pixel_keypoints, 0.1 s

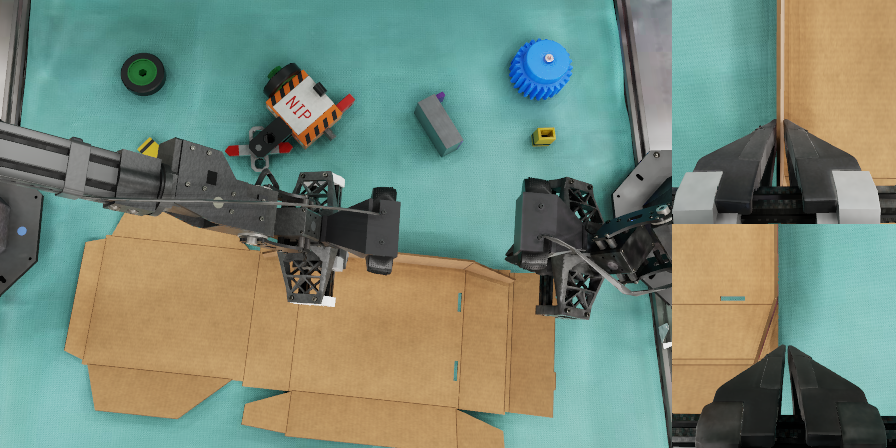R 216 39 725, -46 14 88, 11 -97 22, 0. L 9 34 755, 41 21 89, -8 98 -19, 2. Camera 786, 2 -22 -98

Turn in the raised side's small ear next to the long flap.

R749553525670578522671554522 L462511501505549502507528501
